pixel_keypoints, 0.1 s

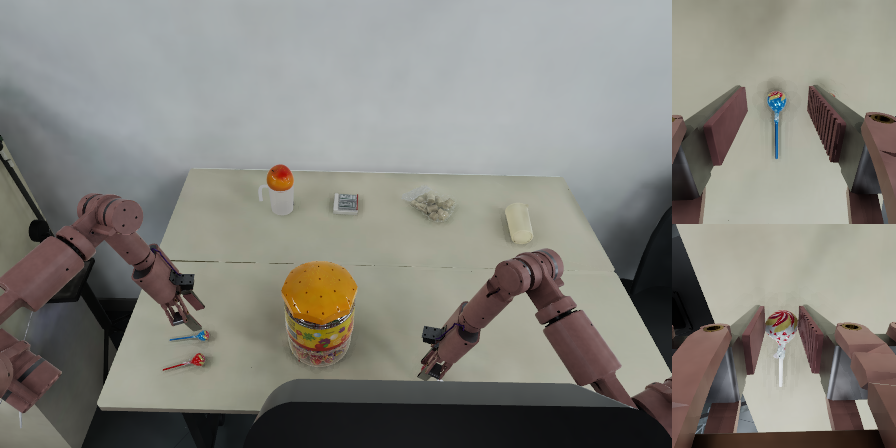R 186 296 972, -27 65 71, 31 -64 70, 26. L -299 197 1013, 32 67 67, 9 68 -72, 46. Camera 935, 2 -73 -68

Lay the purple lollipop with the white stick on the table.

R612672504588725508591705498 L331588500360658498364616502
